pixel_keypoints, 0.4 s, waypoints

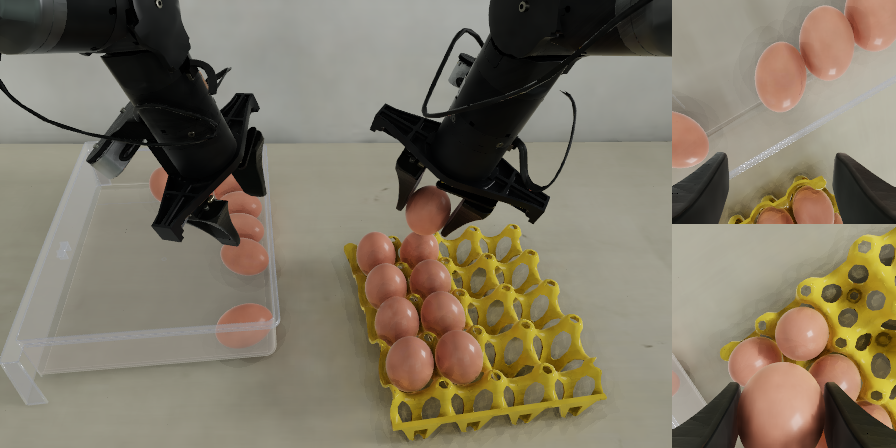R 91 -15 523, -22 56 79, 84 52 -13, 42. L -96 -14 533, 25 61 76, 32 -79 53, 55. Camera 457, 1 -75 -66

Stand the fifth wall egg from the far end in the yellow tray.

R660319538600447533651486512 L368345540415435544380520539
